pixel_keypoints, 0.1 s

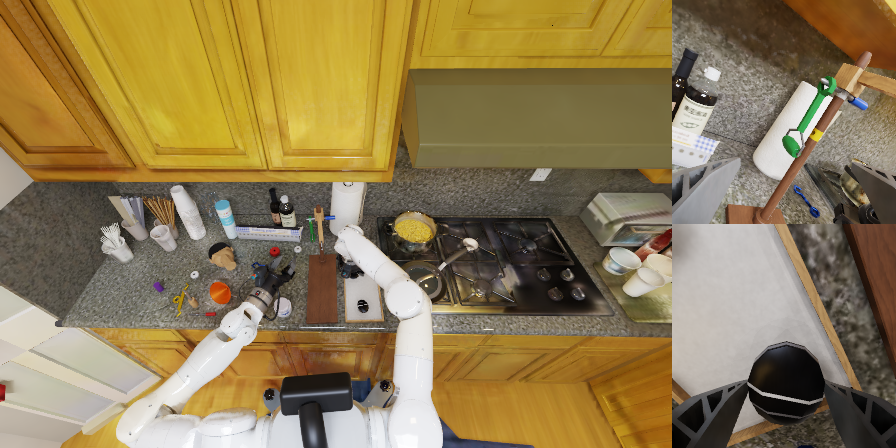R 79 210 1258, 11 52 85, -88 -35 33, 50. L -182 133 1092, 44 -68 59, 78 -4 -62, 76. Camera 1111, -1 -68 -74

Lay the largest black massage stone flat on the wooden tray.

R516555500521574506515570494 L428595505460566506439556504
